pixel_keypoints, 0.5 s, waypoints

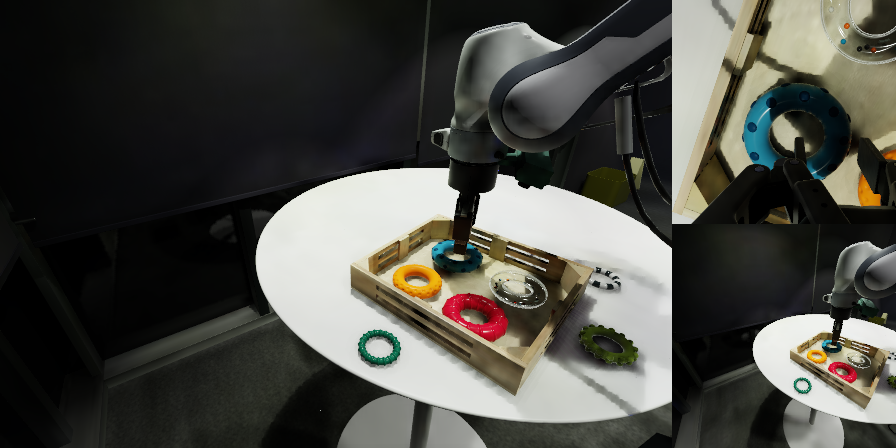R 235 34 610, 5 87 49, -43 46 -77, 44. Camera 396, -4 -88 -48

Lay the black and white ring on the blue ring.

R778427421743505457764549389
